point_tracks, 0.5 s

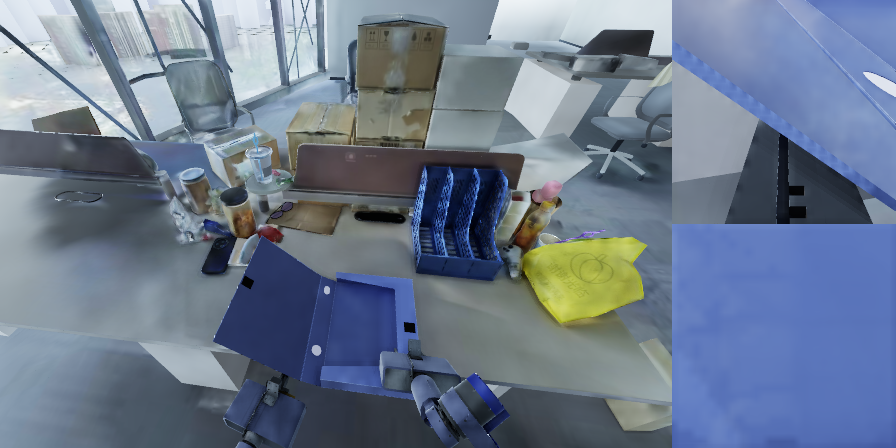R 181 326 679, 9 10 99, 99 7 -10, 54. L -115 354 666, 34 -52 78, 94 22 -26, 0. Base. Camera 741, 0 -74 -67
0: (418.3, 376.2, 0.560)
1: (393.3, 352.8, 0.682)
2: (423.3, 356.3, 0.675)
10: (262.3, 421.7, 0.572)
11: (293.0, 369.8, 0.664)
12: (285.7, 366.9, 0.669)
base: (0.000, 0.000, 0.000)

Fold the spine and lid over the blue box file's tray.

0: (418.2, 376.4, 0.559)
1: (401.3, 353.8, 0.679)
2: (414.9, 355.3, 0.676)
10: (260.9, 415.8, 0.556)
11: (293.6, 364.7, 0.649)
12: (286.2, 361.6, 0.654)
base: (0.000, 0.000, -0.001)
